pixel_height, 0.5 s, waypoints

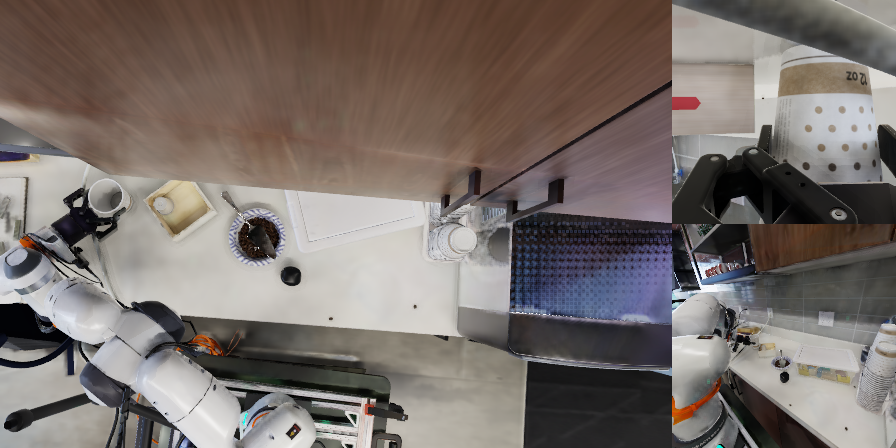R -566 1494 237, 67 36 64, -69 -1 73, 74. Camera 1560, 1 99 11, 100 -1 0

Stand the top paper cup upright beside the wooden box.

R113199057499499500499
